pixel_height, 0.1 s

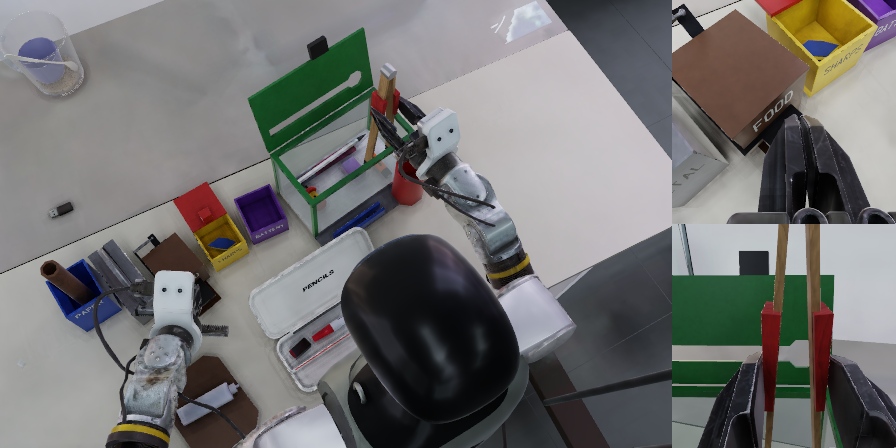R 70 775 498, -62 -6 78, 78 0 62, 31. L -203 903 273, 4 62 78, 100 -1 -5, 0. Camera 968, 0 92 38, 100 0 0

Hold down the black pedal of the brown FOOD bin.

R386109191500500499497 L196290064500500500500
